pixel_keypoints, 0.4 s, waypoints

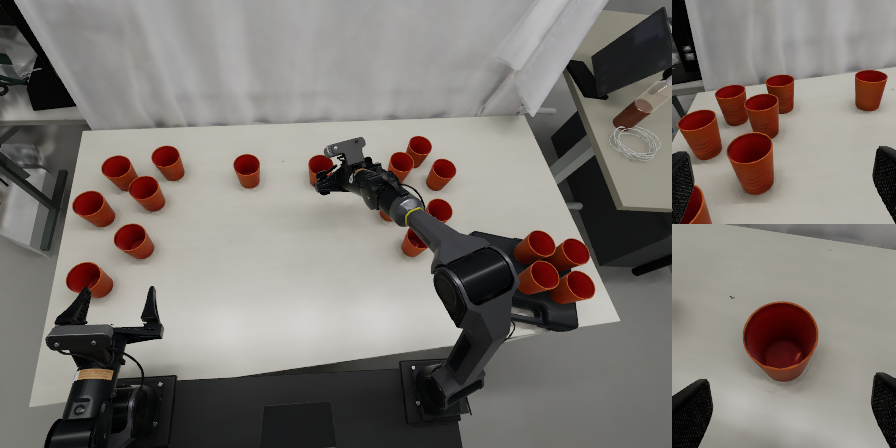R 4 -128 872, -37 -28 88, 90 -33 27, 89. L -385 127 633, -11 -79 60, 98 2 21, 100. Camera 865, 11 -43 -90

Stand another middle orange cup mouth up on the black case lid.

R514430520473429516515408518 L266710500321605500247608500
